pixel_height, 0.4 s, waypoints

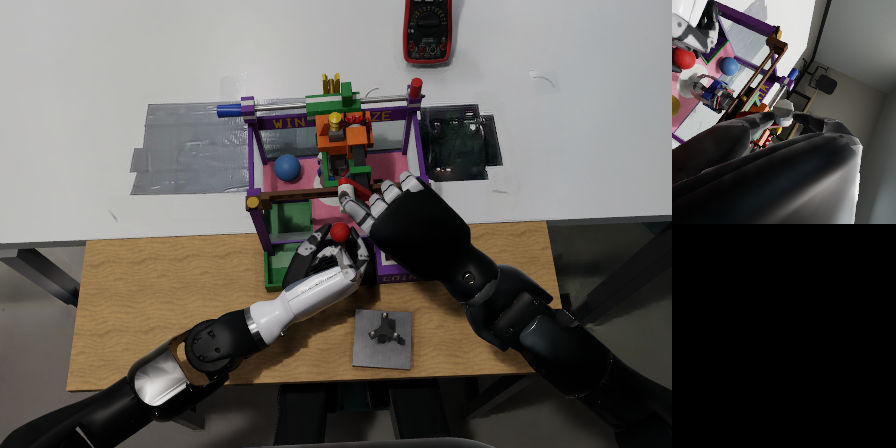R -4 617 300, -66 36 65, -50 -87 -3, 17, tips -6 91 167, -6 134 176, -16 97 119, -34 98 119, -51 98 109. L -14 765 326, 20 -2 98, 97 -12 -20, 25, tips -14 94 170, -15 145 176, 1 103 122, 22 107 121, 38 110 118. Camera 872, -3 92 40, 100 3 0

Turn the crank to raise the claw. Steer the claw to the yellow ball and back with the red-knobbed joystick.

R377195253501502500483i500500500m500500500r500500500 L341229107500500500475t500500500i500500500m500500500
